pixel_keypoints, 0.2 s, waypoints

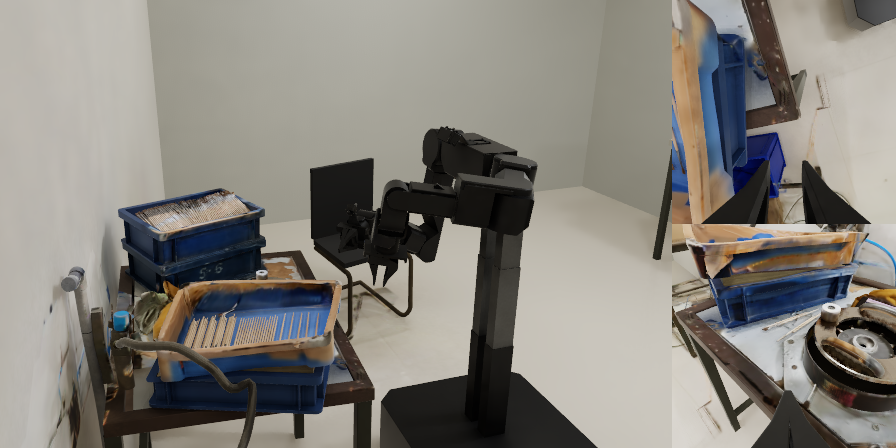R 15 77 2033, -50 53 -68, -85 -18 49, 0. L 104 137 1608, -14 88 45, 99 15 2, 20. Base. Camera 942, 0 -94 -34

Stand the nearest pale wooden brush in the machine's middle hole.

R524506500508538500502536500 L552520500551586500535583500 B509496498
